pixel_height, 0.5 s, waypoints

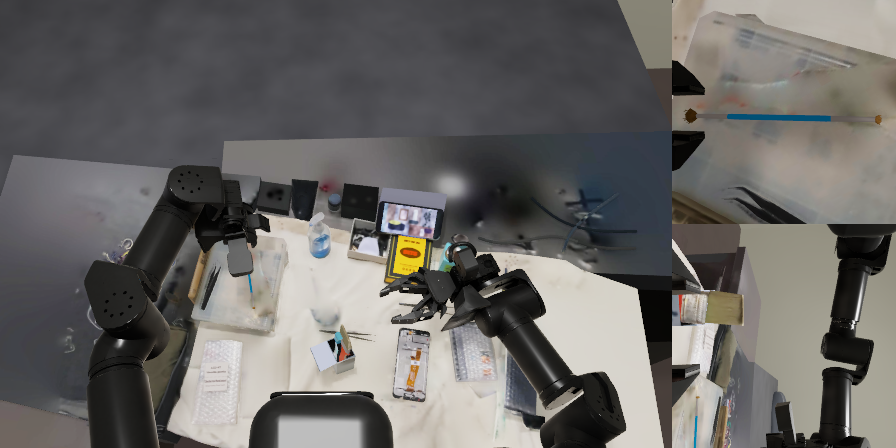R 117 996 335, -94 -1 -33, -33 1 94, 51. L -208 1084 519, -1 100 7, -98 1 -20, 28. Camera 1179, 1 89 47, 100 -1 0

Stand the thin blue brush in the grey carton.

R390306183500500500499 L245248063499500500501
